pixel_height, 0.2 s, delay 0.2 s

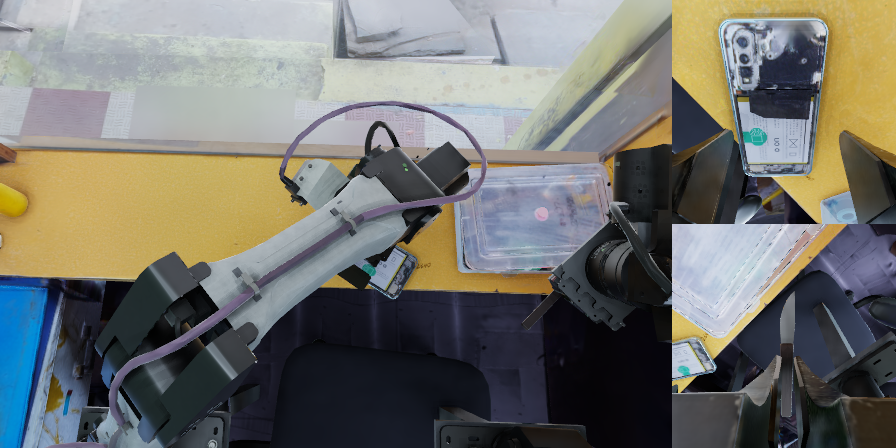R 272 540 74, 25 94 22, 68 -1 -74, 10. L 45 663 153, -24 96 17, 54 -2 84, 87. Camera 703, 0 96 27, 100 0 0

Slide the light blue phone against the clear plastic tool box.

R568286162500500500490 L363248034498499503500
